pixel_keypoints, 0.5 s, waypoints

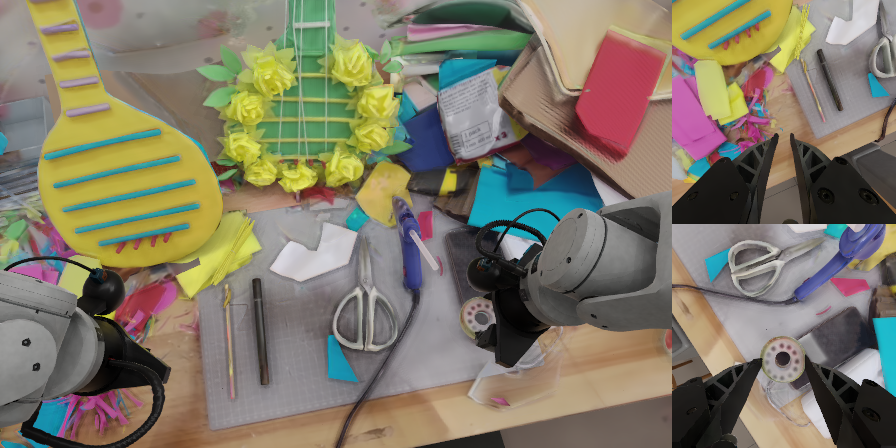R 191 121 781, -20 32 92, 38 -84 38, 54. L -233 154 690, 4 27 96, 97 23 -10, 20. Camera 824, 0 -40 -92

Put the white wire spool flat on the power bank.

R768543540711595546718562525 L251692500311707500282696500
